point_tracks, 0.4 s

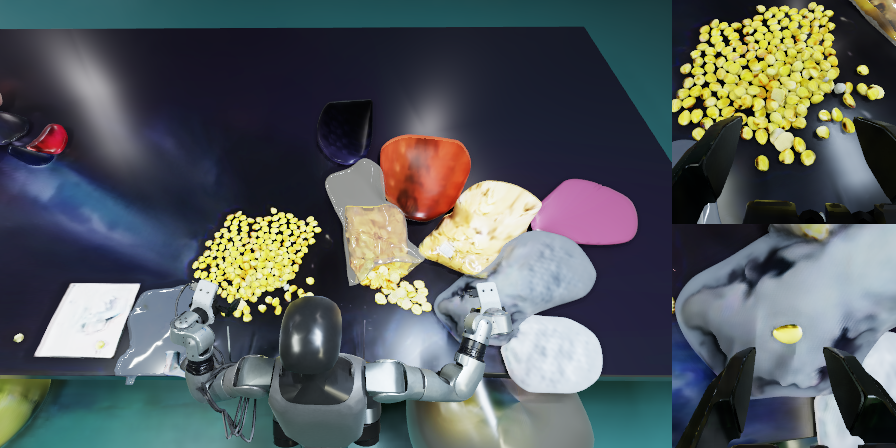R 426 252 1031, 19 7 98, 98 -10 -18, 49. L -311 199 1004, 32 -32 89, 92 32 -22, 82. Camera 1127, -1 -53 -85
0: (493.7, 319.4, 0.914)
1: (471.2, 311.9, 1.038)
2: (496.4, 310.6, 1.025)
10: (196.8, 318.6, 0.897)
11: (241.1, 301.4, 0.993)
12: (210.1, 288.4, 1.015)

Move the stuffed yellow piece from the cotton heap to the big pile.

0: (496.9, 320.0, 0.946)
1: (470.4, 312.4, 1.068)
2: (493.9, 312.2, 1.063)
